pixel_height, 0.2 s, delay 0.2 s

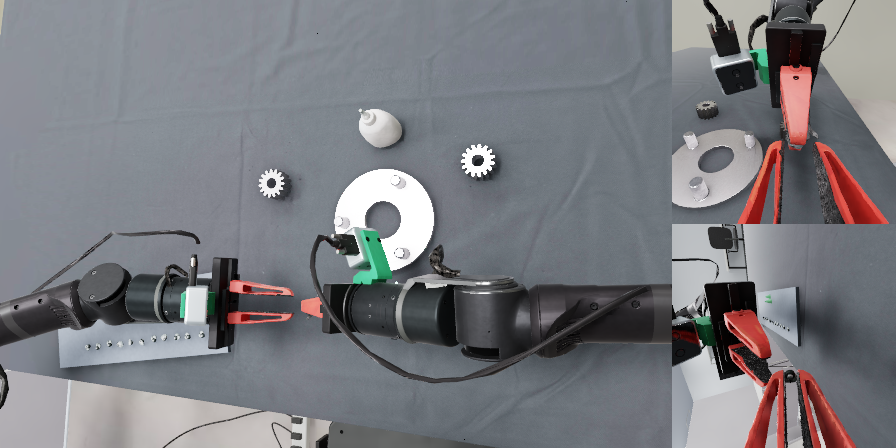R -262 595 -41, -93 37 3, 37 93 -1, 8. L -298 589 -38, 99 14 -4, -4 -1 -100, 20. Camera 703, -36 93 9, 93 36 0

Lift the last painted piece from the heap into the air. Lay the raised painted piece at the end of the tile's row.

R313308109500500500492 L299306106500500500500
